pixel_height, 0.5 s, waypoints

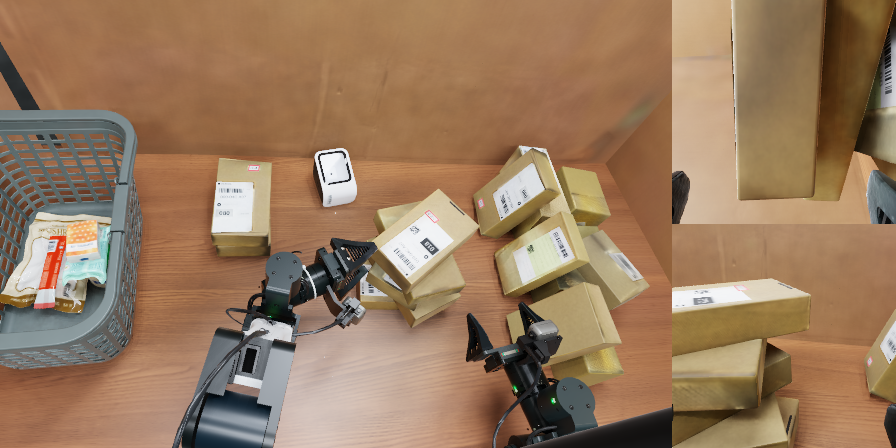R 388 727 294, -27 0 96, 96 2 27, 103. L 151 723 386, 88 0 47, 0 100 0, 83. Camera 921, 11 84 53, 99 -13 0

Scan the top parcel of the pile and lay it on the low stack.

L384248198499499500499
